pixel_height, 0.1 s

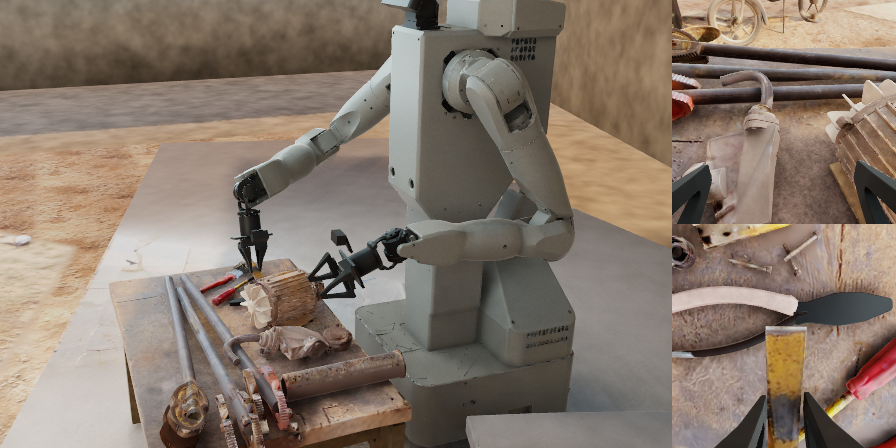R -219 815 1885, 11 95 -30, -93 0 -36, 23. L -40 741 1609, -88 37 -30, -33 -1 95, 89. Camera 889, 0 34 94, 100 0 0

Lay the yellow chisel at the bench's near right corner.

R264264073500496500477 L319285151
